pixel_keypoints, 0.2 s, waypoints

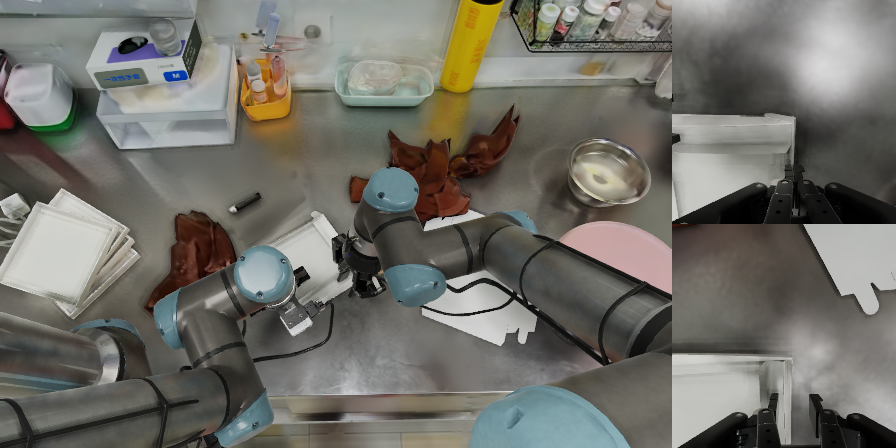R 25 118 958, -18 55 82, 57 74 -37, 34. L -109 139 955, -4 24 97, -83 53 -17, 3. Camera 942, 1 -45 -89

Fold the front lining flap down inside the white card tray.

R525545511507582505515599515 L440596500441610501449602499
